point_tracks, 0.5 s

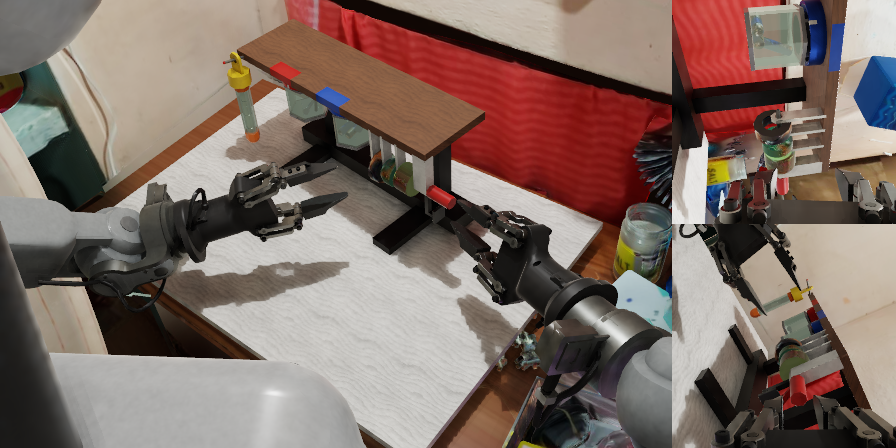R 140 -9 806, -46 -50 74, 19 -87 -46, 28. L -3 -49 856, 95 -29 -9, -26 -59 -76, 53. Camera 736, -12 -70 -70
0: (532.7, 274.8, 0.718)
1: (455.8, 234.5, 0.817)
2: (467.6, 197.0, 0.795)
10: (238.4, 212.2, 0.868)
11: (325.3, 162.6, 0.829)
12: (341.1, 201.7, 0.884)

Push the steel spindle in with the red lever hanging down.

0: (532.1, 274.0, 0.720)
1: (456.0, 233.2, 0.820)
2: (467.2, 195.3, 0.796)
10: (238.4, 212.3, 0.868)
11: (325.2, 162.7, 0.829)
12: (341.1, 201.9, 0.884)
